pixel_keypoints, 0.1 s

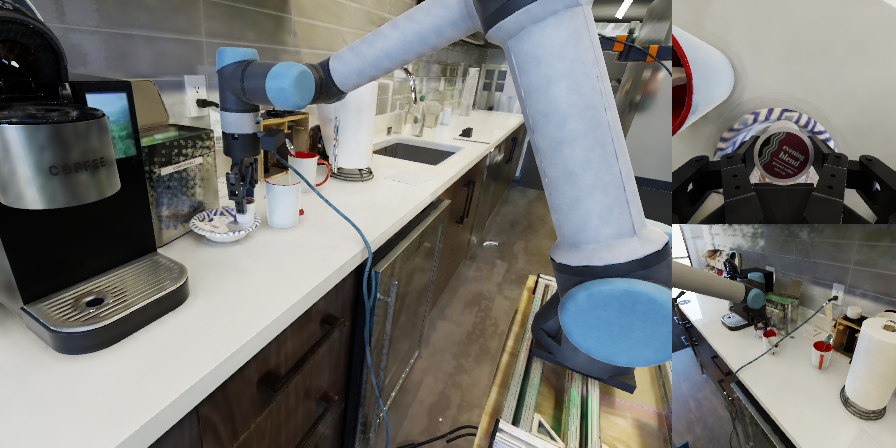R -196 -44 790, -5 91 41, -9 40 -91, 44. Camera 378, 6 -91 -41

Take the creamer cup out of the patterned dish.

R434344449436431431434436476
